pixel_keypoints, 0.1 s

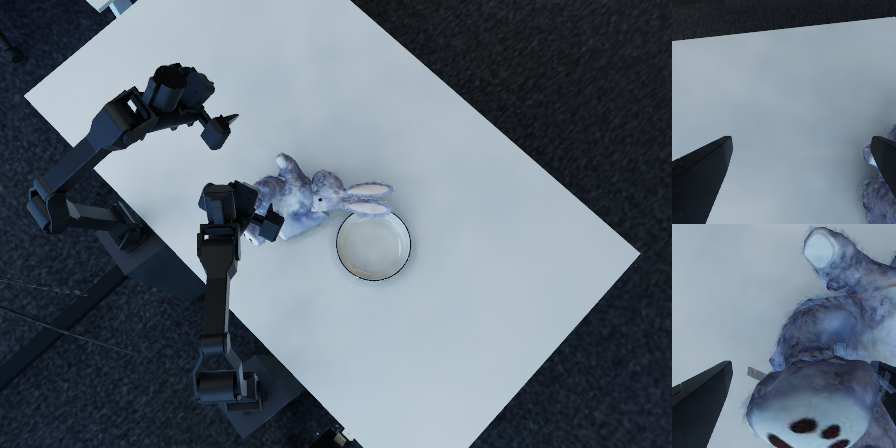R -193 -57 1372, 20 -47 86, 90 43 3, 86. L -240 -257 1255, 60 -31 74, 61 78 -16, 86. Camera 1447, 0 -23 -97

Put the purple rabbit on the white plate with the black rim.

R398500500396449500436477500
